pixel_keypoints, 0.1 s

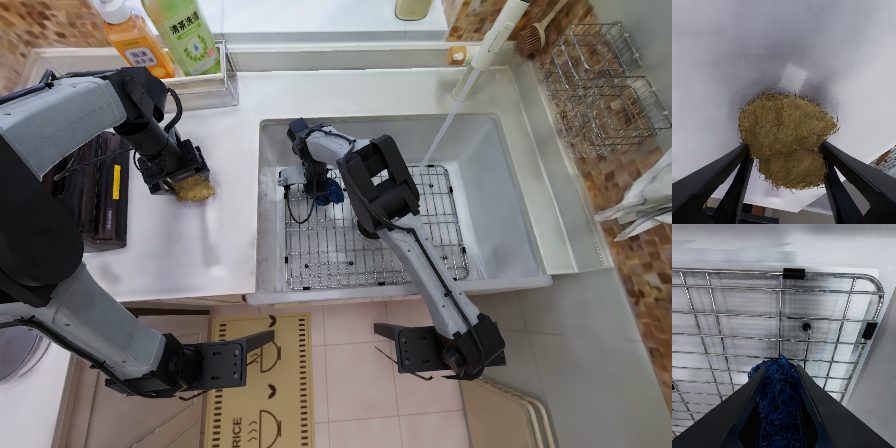R -66 -99 832, -11 37 92, -12 -93 35, 31. L -320 -87 599, -2 37 93, 88 -44 20, 68. Camera 583, 3 -31 -95

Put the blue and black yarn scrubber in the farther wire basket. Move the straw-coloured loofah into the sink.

R478401430477445444476427439 L310366420365410437328431443
